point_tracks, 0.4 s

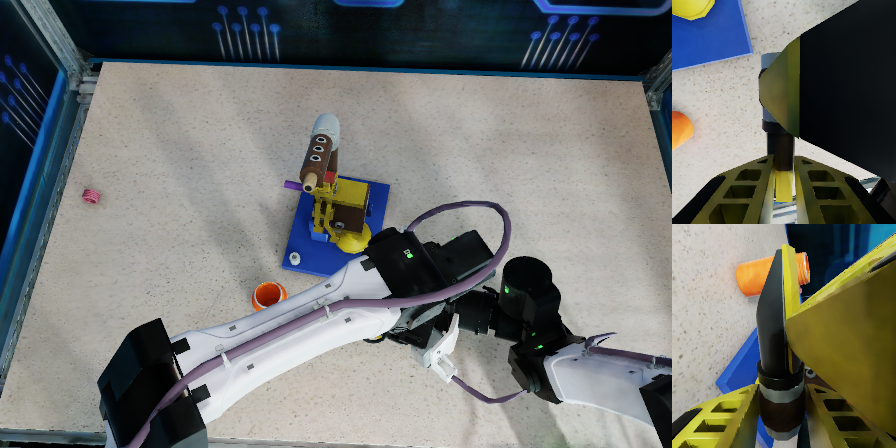R 90 100 754, -92 -17 36, -17 -63 -75, 28. L 71 129 712, 0 30 95, 92 37 -12, 10. Camera 826, 1 -43 -90
0: (482.6, 312.4, 0.711)
1: (399.7, 301.5, 0.772)
2: (397.0, 284.0, 0.736)
10: (397.4, 304.8, 0.598)
11: (398.2, 322.4, 0.711)
12: (377.5, 313.8, 0.714)

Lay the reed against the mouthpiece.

0: (482.5, 312.5, 0.711)
1: (398.8, 296.7, 0.762)
2: (397.7, 289.4, 0.746)
10: (395.1, 305.0, 0.599)
11: (391.8, 321.1, 0.712)
12: (378.2, 315.6, 0.715)
